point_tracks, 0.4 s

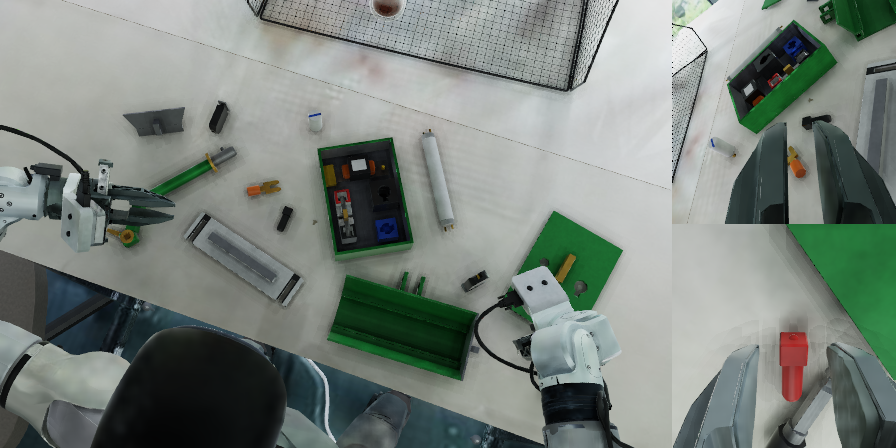R 267 161 852, -2 22 98, 94 -33 9, 32. L -207 -17 769, 95 11 28, -21 91 35, 11. Camera 889, -1 -28 -96
0: (569.7, 340.5, 0.734)
1: (517.7, 350.7, 0.849)
2: (553.1, 337.3, 0.854)
10: (57.8, 198.2, 0.735)
11: (163.3, 221.9, 0.775)
12: (166.2, 198.2, 0.764)

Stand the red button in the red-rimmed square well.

0: (566.4, 341.8, 0.743)
1: (515.6, 352.7, 0.857)
2: (550.6, 339.5, 0.862)
10: (57.8, 198.0, 0.735)
11: (163.3, 221.6, 0.774)
12: (166.2, 198.3, 0.764)
